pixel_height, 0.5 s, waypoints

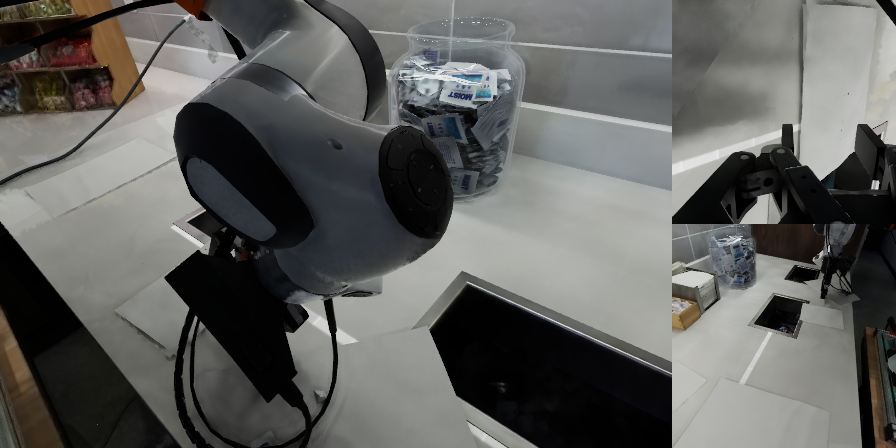R -163 362 355, -58 68 44, -54 -73 41, 49. Camera 411, -6 60 80, 99 10 0

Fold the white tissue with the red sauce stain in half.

R229256119500500499539
